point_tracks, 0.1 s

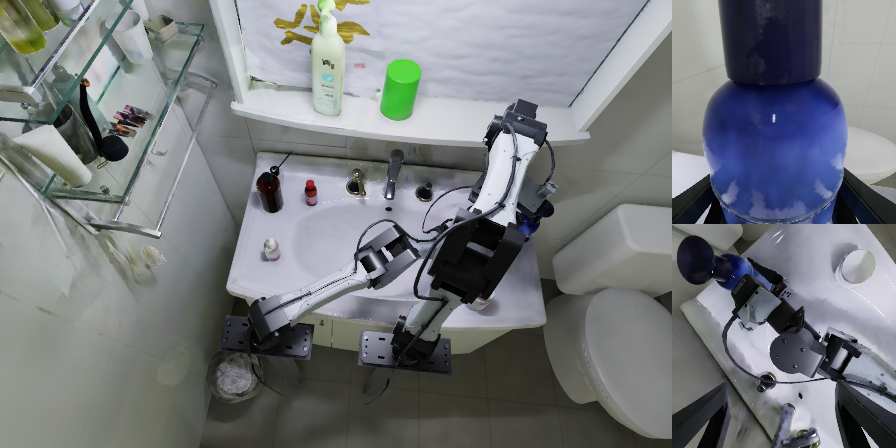R 355 -58 847, 27 41 87, -61 78 -17, 71. L 514 15 1059, 99 -7 13, 12 87 -47, 63. Camera 1031, 2 -48 -88
0: (500.5, 169.4, 0.742)
1: (505.7, 182.6, 0.855)
2: (483.9, 213.6, 0.839)
10: (479.5, 232.2, 1.044)
11: (525.2, 242.5, 1.040)
12: (514.8, 216.4, 1.079)

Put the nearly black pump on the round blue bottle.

0: (501.0, 169.1, 0.741)
1: (506.2, 182.7, 0.854)
2: (484.4, 213.8, 0.838)
10: (480.0, 231.5, 1.042)
11: (523.3, 235.4, 1.047)
12: (518.2, 222.1, 1.066)
